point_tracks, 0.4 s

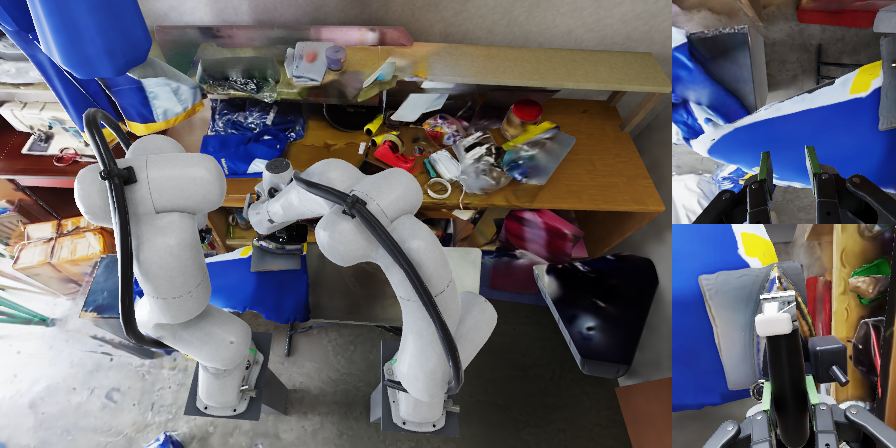R -191 18 1273, -9 52 85, -4 -85 52, 32. L -471 71 1231, 0 52 86, 100 -3 1, 35. Camera 1113, 0 -52 -86
0: (280.8, 210.4, 1.171)
1: (281.8, 235.4, 1.259)
2: (282.5, 222.9, 1.286)
10: (186.4, 226.9, 1.128)
11: (207.1, 244.5, 1.231)
12: (190.9, 245.0, 1.230)

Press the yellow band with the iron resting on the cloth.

0: (279.5, 209.9, 1.166)
1: (280.9, 231.1, 1.263)
2: (281.1, 226.3, 1.273)
10: (186.5, 226.9, 1.128)
11: (207.1, 244.5, 1.231)
12: (190.9, 244.9, 1.230)
